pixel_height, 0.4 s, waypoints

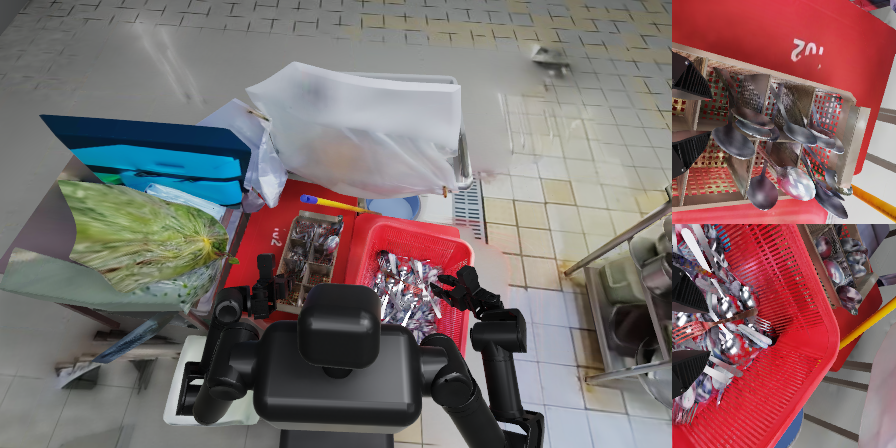R 339 1136 423, -46 67 59, 79 0 62, 31. L -171 1183 459, 20 78 60, 98 -18 -9, 27. Camera 1386, 0 87 50, 100 0 0

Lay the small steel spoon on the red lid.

R437283254500501500501 L284284167442443493499
